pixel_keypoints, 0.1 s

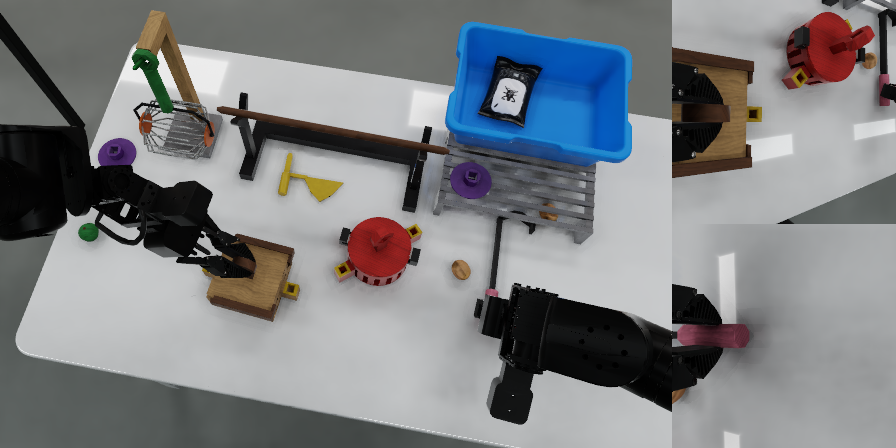R 254 144 886, 7 7 100, -98 -20 8, 20. L -143 64 839, 62 46 63, -27 89 -37, 14. Camera 896, 0 -39 -92

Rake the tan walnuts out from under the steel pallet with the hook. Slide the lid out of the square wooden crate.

R674621511664614510648609509 L347510503406572506410554500
